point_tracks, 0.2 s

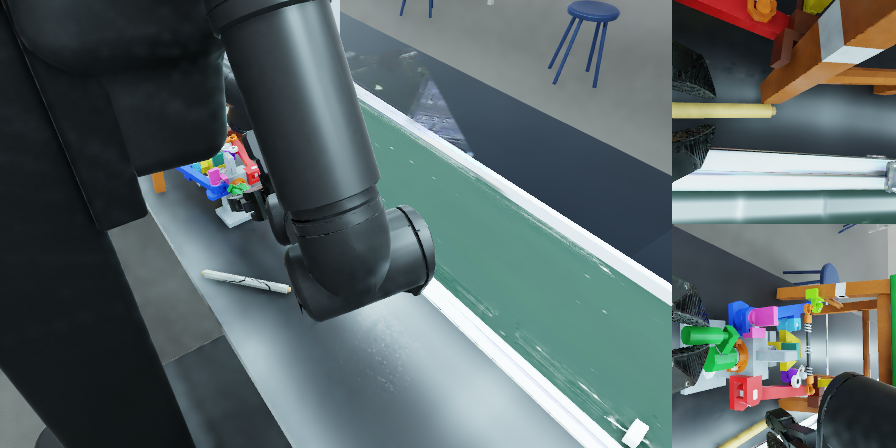R -191 -54 1003, -52 -7 85, 80 -40 46, 17. L -167 -164 1237, -27 47 84, 76 -43 49, 26. Camera 717, 0 -75 -66
0: (265.4, 198.6, 0.901)
1: (233.7, 200.7, 0.994)
2: (249.9, 193.9, 1.011)
10: (277.3, 127.7, 1.136)
11: (276.8, 154.9, 1.248)
12: (261.6, 161.7, 1.226)

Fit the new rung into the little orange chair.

0: (265.3, 198.7, 0.901)
1: (237.4, 199.3, 0.998)
2: (246.1, 195.6, 1.007)
10: (278.0, 129.4, 1.139)
11: (276.9, 156.0, 1.251)
12: (261.3, 162.9, 1.228)
